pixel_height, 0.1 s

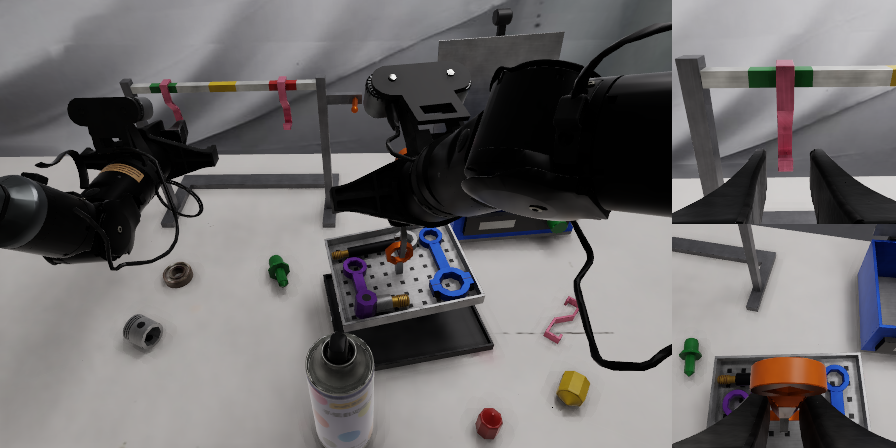R 56 286 342, -14 73 67, 98 4 17, 16. L -240 305 527, 4 8 100, 100 0 -4, 25. Camera 480, -3 68 73, 100 5 0

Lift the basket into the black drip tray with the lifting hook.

R407215172499500496484 L169130176500500500501
